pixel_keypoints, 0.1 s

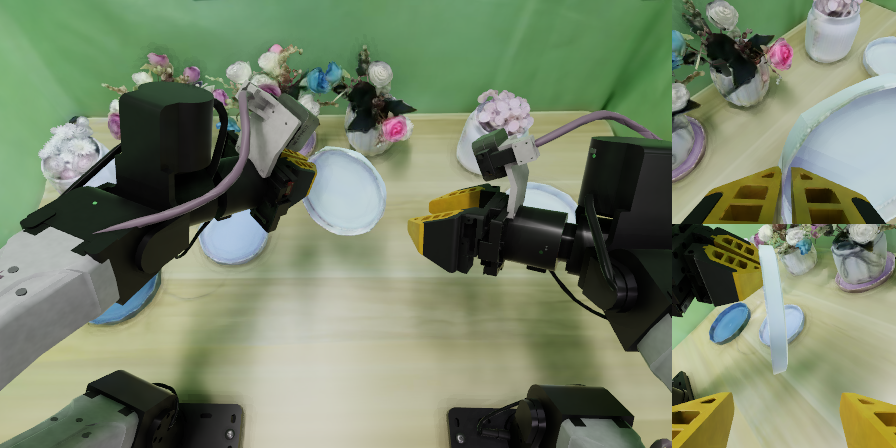R 105 -8 450, -83 -19 53, 56 -38 74, 54. L -38 -68 489, 65 -27 71, 67 65 -37, 2. Camera 584, -1 -48 -88

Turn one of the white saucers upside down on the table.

R709524494578510487601475485 L387461518475441516466426513
